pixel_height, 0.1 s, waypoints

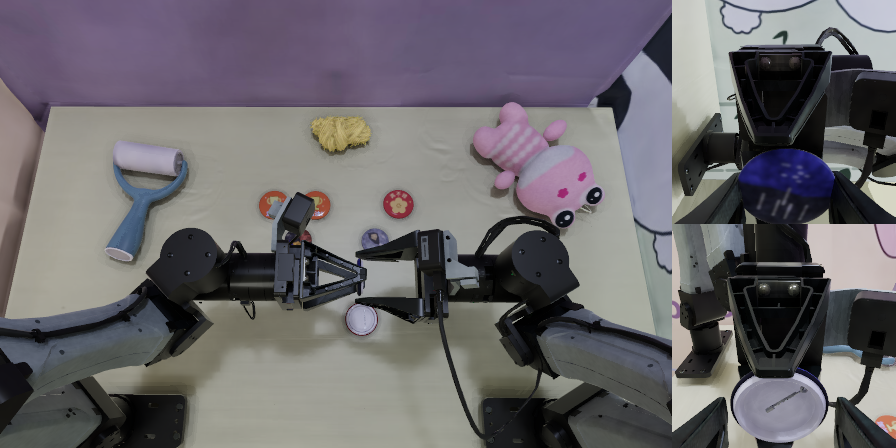R 31 560 111, -100 1 1, 1 2 100, 54. L 15 556 110, 100 2 -1, 2 -100 2, 43. Camera 744, -1 95 30, 100 1 0

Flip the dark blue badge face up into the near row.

R367278183502500500514 L353279187500499499495
